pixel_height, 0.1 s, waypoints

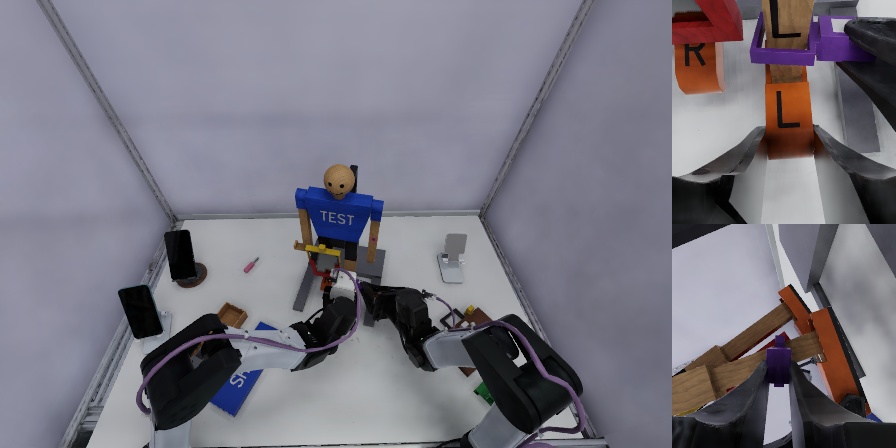R 80 730 464, -33 35 88, -13 90 -41, 15. L 22 763 431, 24 41 88, 97 -2 -26, 31. Camera 836, 0 72 69, 100 0 0

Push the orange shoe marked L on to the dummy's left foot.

R365288101499498499485 L343305074501498501469
